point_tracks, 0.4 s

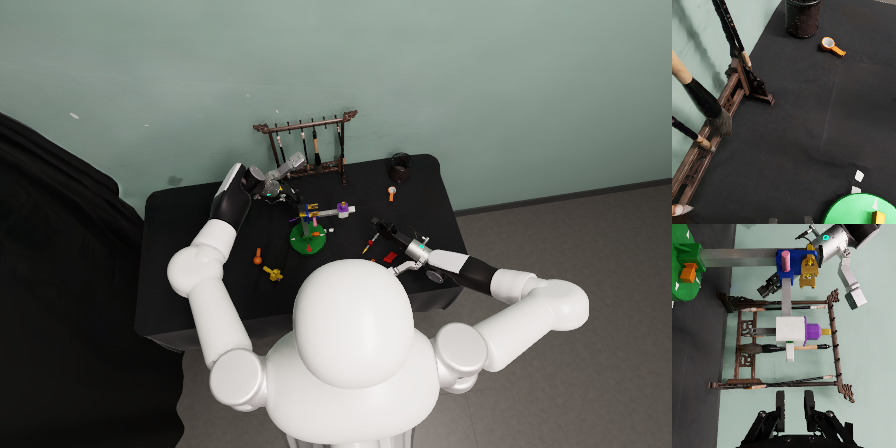R 133 -3 1188, -80 -55 26, 1 -44 -90, 18. L -142 -107 1293, 49 8 87, 51 78 -36, 25. Camera 1267, -2 -43 -90
0: (405.4, 243.2, 1.157)
1: (374.7, 225.7, 1.205)
2: (375.9, 220.7, 1.171)
10: (276.6, 189.4, 1.189)
11: (300.3, 199.6, 1.285)
12: (294.6, 190.3, 1.301)

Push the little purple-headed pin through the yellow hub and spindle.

0: (405.3, 243.3, 1.157)
1: (374.6, 225.7, 1.205)
2: (375.9, 220.7, 1.171)
10: (270.9, 202.0, 1.218)
11: (293.4, 211.1, 1.317)
12: (287.0, 202.6, 1.333)
